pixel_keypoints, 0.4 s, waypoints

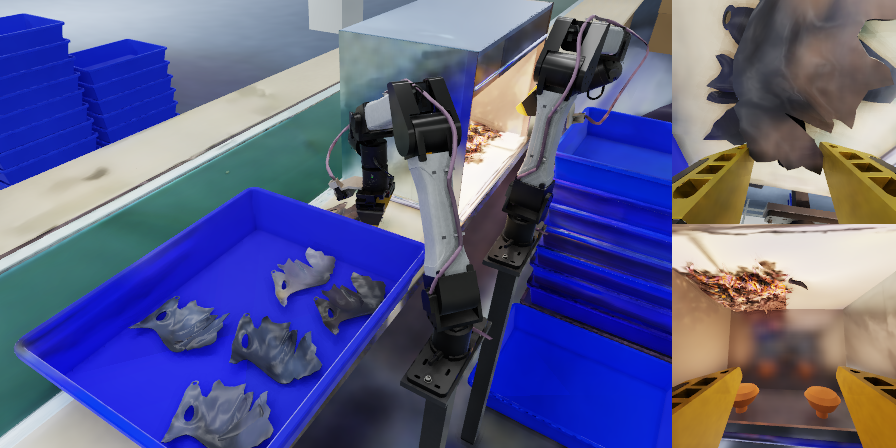R 475 -305 1251, -67 19 71, -56 50 -66, 94. L 95 -13 1170, 7 86 51, 30 -51 81, 62. Camera 686, -1 -83 -56

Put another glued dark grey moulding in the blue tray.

R739289500697305502683330498 L539417495544476492537499497
